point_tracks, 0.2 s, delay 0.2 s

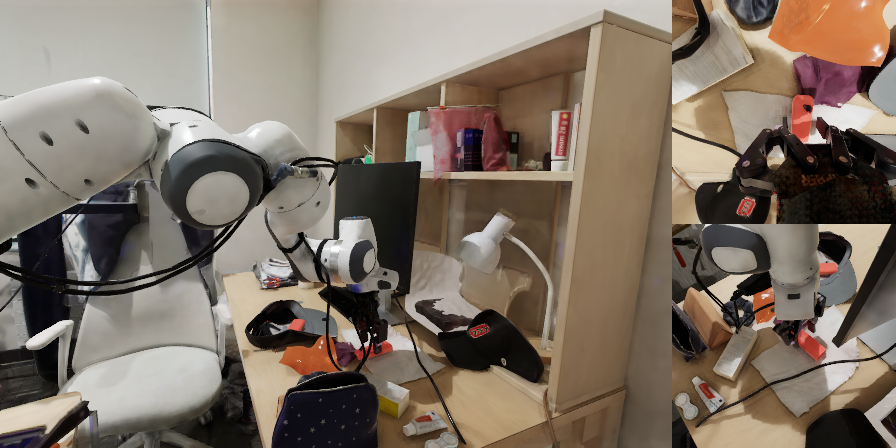R 92 317 861, 14 96 24, -49 -14 86, 55. Camera 469, 2 -99 -14
0: (365.6, 303.2, 0.833)
1: (379.7, 351.1, 0.829)
2: (363.1, 337.9, 0.894)

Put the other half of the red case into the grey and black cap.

0: (367.5, 308.4, 0.841)
1: (382.5, 355.4, 0.838)
2: (365.4, 342.5, 0.902)
